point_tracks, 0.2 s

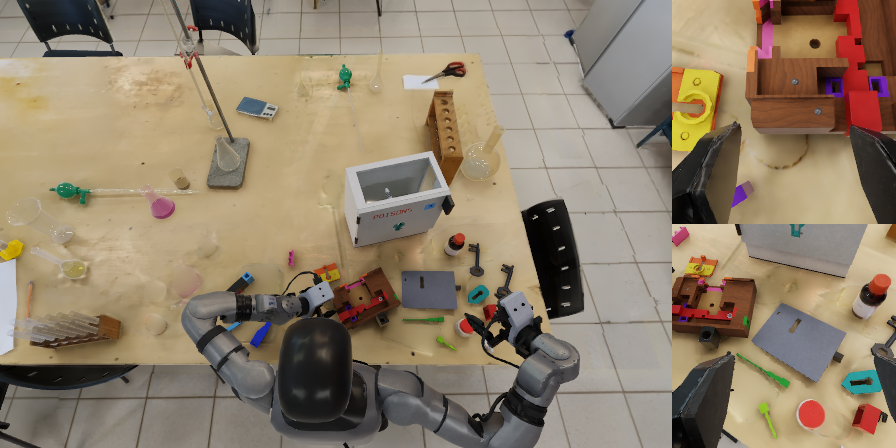R 325 182 770, -41 -33 85, 86 -45 24, 80. L -19 215 977, 65 4 76, 42 81 -40, 60. Camera 1024, -1 -44 -90
0: (532.1, 340.6, 0.668)
1: (466.4, 318.6, 0.758)
2: (501.0, 295.7, 0.781)
10: (298.0, 307.1, 0.886)
11: (335.3, 314.2, 0.961)
12: (323.5, 288.3, 0.993)

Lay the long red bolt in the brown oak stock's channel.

0: (532.1, 340.6, 0.668)
1: (466.3, 318.6, 0.758)
2: (500.9, 295.6, 0.781)
10: (302.2, 306.8, 0.900)
11: (338.7, 313.6, 0.975)
12: (326.6, 288.2, 1.008)
